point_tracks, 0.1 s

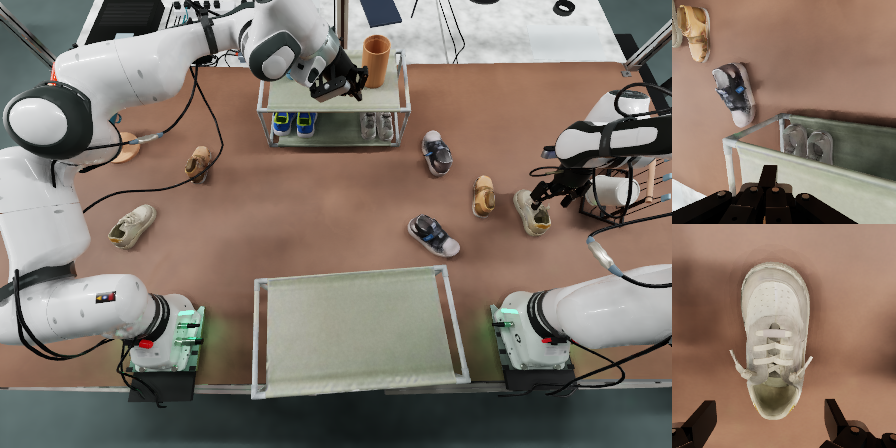R 650 -50 906, 4 65 76, 100 -9 3, 89. L 64 -357 823, 51 20 84, -86 13 49, 0. Camera 932, -1 -35 -94
0: (569.7, 177.7, 0.815)
1: (530.3, 209.4, 0.904)
2: (564.9, 206.3, 0.907)
10: (337.1, 68.4, 0.723)
11: (355.6, 97.3, 0.828)
12: (362.0, 94.9, 0.818)

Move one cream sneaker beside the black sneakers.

0: (560.3, 189.6, 0.853)
1: (523.6, 218.9, 0.943)
2: (557.1, 215.7, 0.945)
10: (337.0, 68.5, 0.723)
11: (355.6, 97.3, 0.828)
12: (362.0, 94.9, 0.818)
